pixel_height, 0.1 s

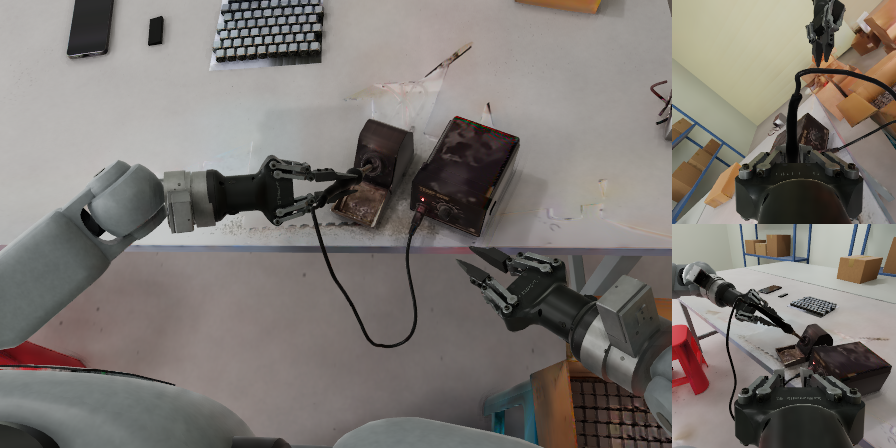R 86 689 302, -59 46 67, 75 0 66, 21. L -59 716 430, 97 20 15, -4 72 -70, 19. Camera 856, -10 88 46, 99 11 0

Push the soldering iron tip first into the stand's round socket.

R469257167500500500501 L351183139500500500481
